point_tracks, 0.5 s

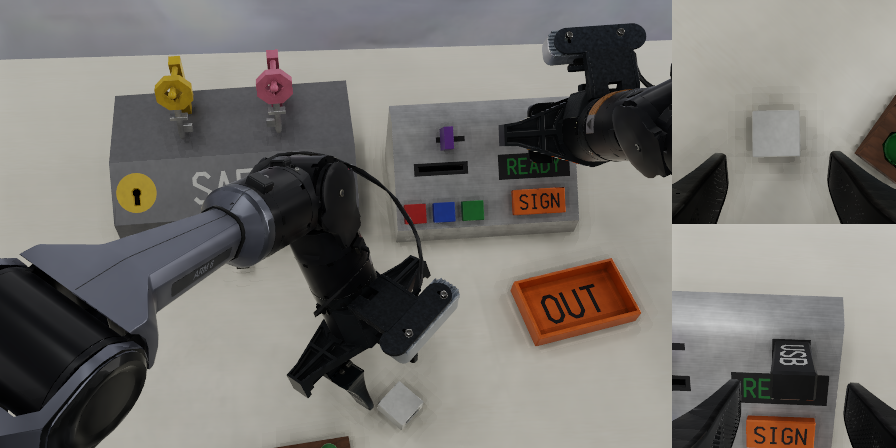R 230 -93 764, -4 -9 100, 100 -6 4, 54. L 46 140 713, 31 74 59, -69 61 -40, 55. Camera 729, 0 -55 -84
0: (611.0, 127.5, 0.645)
1: (526.6, 133.9, 0.763)
2: (599.2, 130.0, 0.766)
10: (345.4, 283.9, 0.642)
11: (357.6, 400.1, 0.698)
12: (410.1, 345.6, 0.728)

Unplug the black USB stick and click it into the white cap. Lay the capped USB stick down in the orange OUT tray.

0: (600.6, 134.8, 0.667)
1: (520.3, 137.5, 0.784)
2: (590.0, 134.6, 0.787)
10: (357.8, 308.0, 0.659)
11: (369.4, 419.0, 0.715)
12: (419.3, 365.7, 0.745)
